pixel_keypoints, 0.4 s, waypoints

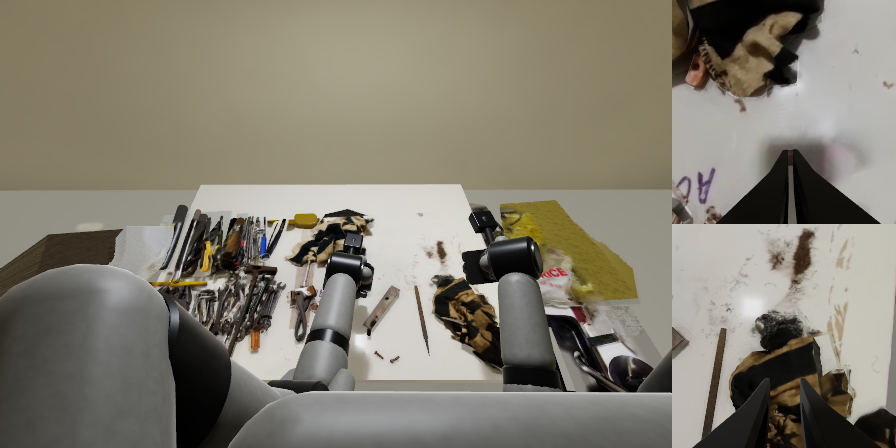R 298 99 737, -7 21 98, 99 -10 9, 19. L 32 151 839, 9 27 96, 98 16 -13, 3. Base. Camera 738, 0 -70 -71

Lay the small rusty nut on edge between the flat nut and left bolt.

R663559500624568500643565500 L509649356523654370516649373 B500500500
